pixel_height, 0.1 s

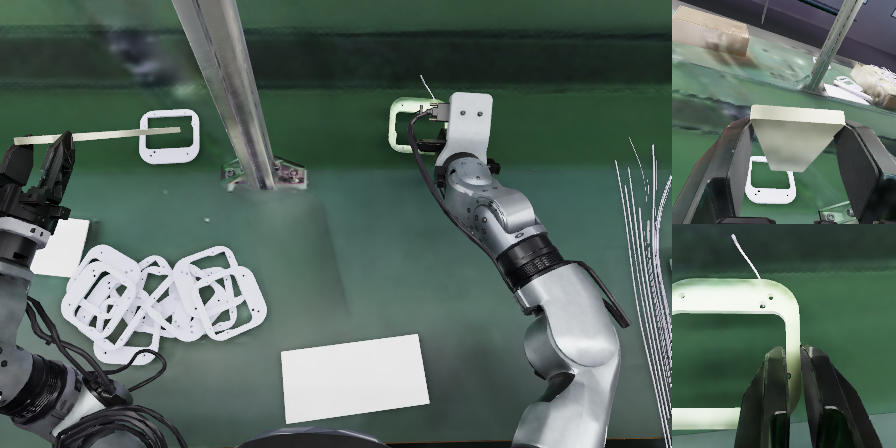R 182 642 307, 6 64 77, 100 0 -8, 7. L -283 483 214, 12 11 99, 95 -31 -8, 44. Camera 700, 3 97 26, 100 -3 0

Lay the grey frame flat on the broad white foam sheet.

R449132061502499499493 L047143217500500500456
